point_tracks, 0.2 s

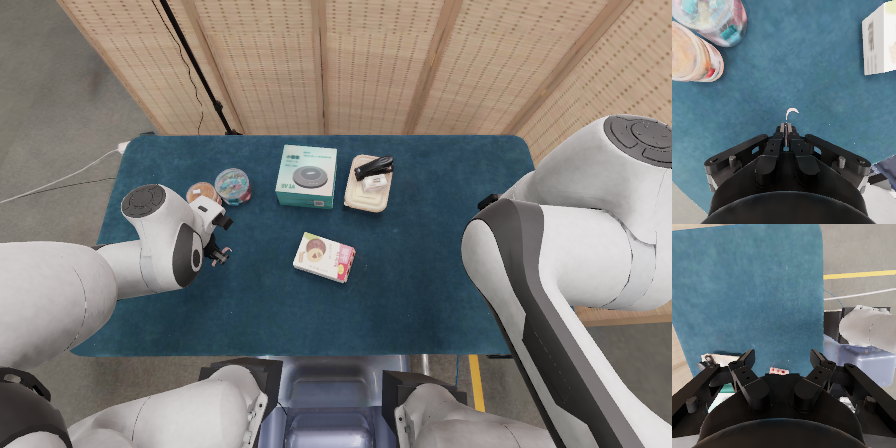R 267 48 560, 0 37 93, -10 92 -37, 85. L -316 83 783, -1 37 93, 85 49 -18, 3. Camera 854, 1 -37 -93
0: (512.9, 226.0, 0.448)
1: (475.3, 223.6, 0.579)
2: (479.7, 276.7, 0.540)
10: (197.4, 240.9, 0.672)
11: (219.8, 257.5, 0.781)
12: (213.2, 253.2, 0.785)

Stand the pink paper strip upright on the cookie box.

10: (210.0, 239.3, 0.664)
11: (230.4, 256.2, 0.773)
12: (224.4, 252.3, 0.777)
